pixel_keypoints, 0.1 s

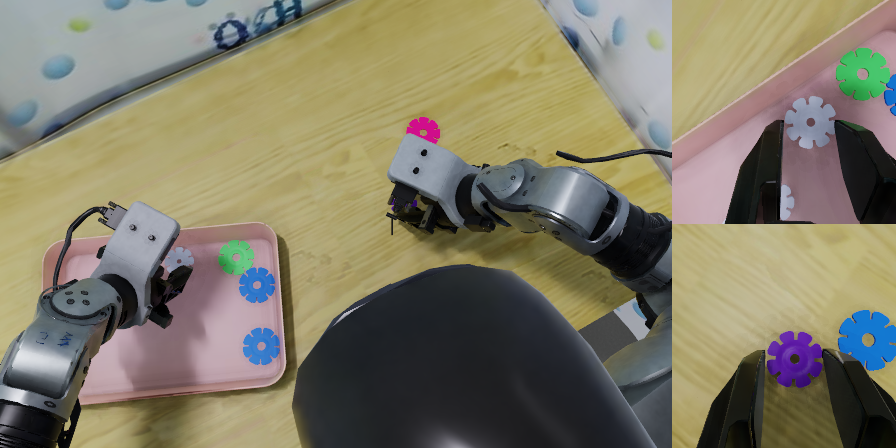R 82 -26 713, -53 0 85, 43 -86 26, 30. L -178 45 681, 27 -24 93, 87 47 -14, 29. Camera 713, 0 -28 -96

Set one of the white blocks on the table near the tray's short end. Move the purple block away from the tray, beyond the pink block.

R659451505576477509594429506 L287614499370571499336541498
